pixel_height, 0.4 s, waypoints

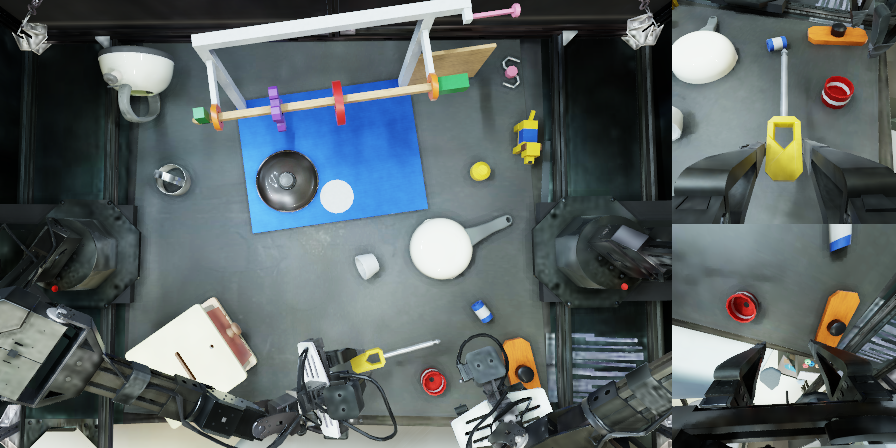R 250 804 -262, 1 100 0, 94 0 34, 63. L 39 792 -194, 77 61 22, 28 -1 -96, 31. Camera 870, -1 100 6, 100 1 0

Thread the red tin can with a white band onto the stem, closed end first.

R486399066501501499500 L340370118508503480489
